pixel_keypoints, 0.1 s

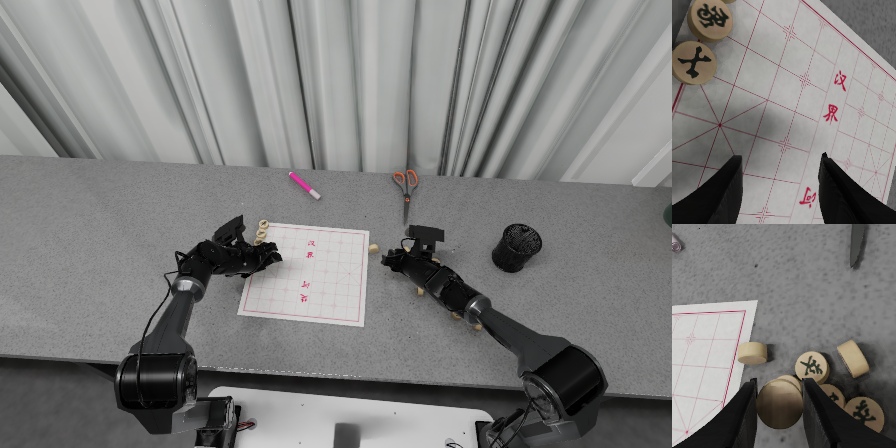R 150 76 964, -32 -19 93, 93 13 35, 25. L -165 90 953, 44 12 89, 82 -46 -34, 41. Camera 905, 0 -57 -82

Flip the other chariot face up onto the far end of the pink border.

R578571506540541491552544496 L408552500455545487438571491
